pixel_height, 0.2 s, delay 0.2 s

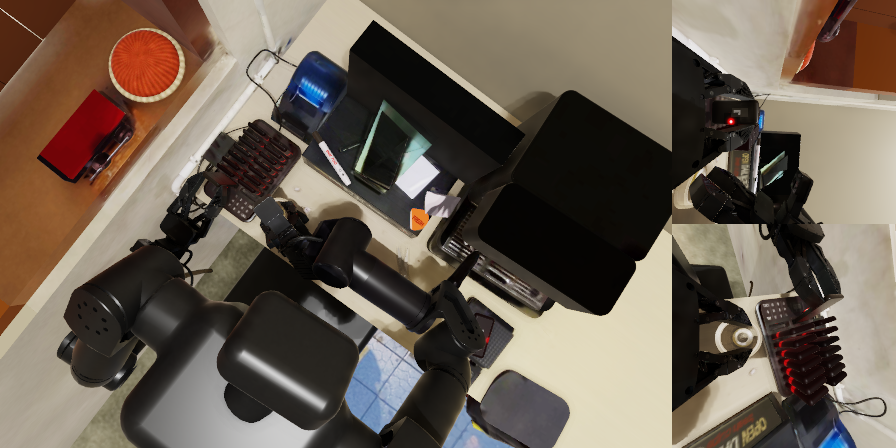R -146 1157 110, -33 84 43, 80 0 60, 44. L -281 1078 175, 58 -22 79, 80 -6 -60, 49. Camera 1182, 0 100 7, 100 0 0

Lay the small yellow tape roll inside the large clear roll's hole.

R276214027500500500501 L213182100497500504480
